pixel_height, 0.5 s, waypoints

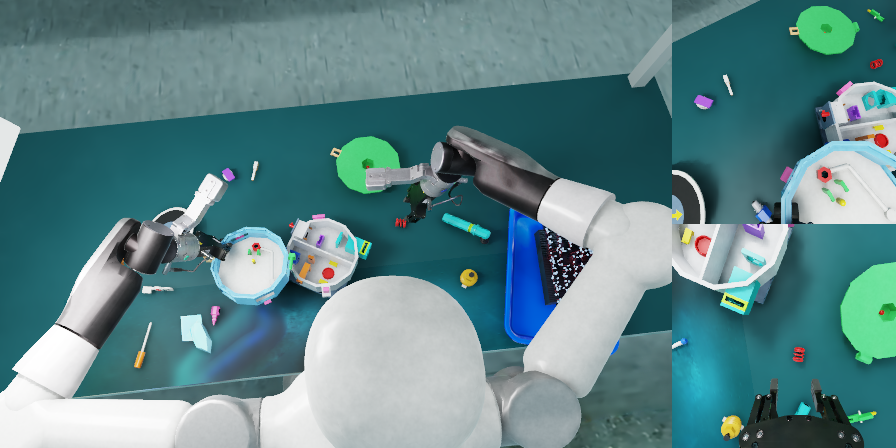R 159 1099 463, -24 97 3, 1 -2 100, 39. L -268 1087 369, 31 89 33, 82 -8 -56, 11. Camera 1260, -1 93 36, 100 1 0

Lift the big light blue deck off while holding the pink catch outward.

R412214103497519502501 L201255165500487500489
